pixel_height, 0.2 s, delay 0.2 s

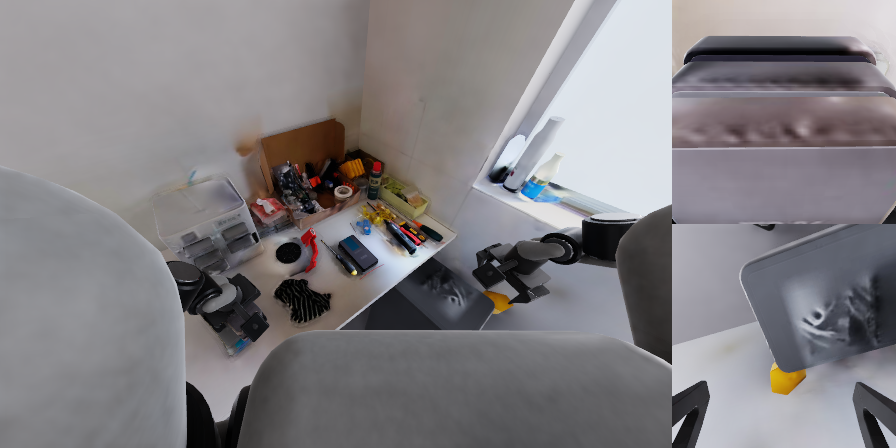R 399 482 264, 0 100 0, -34 0 94, 89. L -247 532 222, -14 98 13, -62 1 -78, 67. Base. Camera 620, 0 71 70, 100 0 0

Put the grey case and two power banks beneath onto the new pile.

R496284138 L229318077499499501482
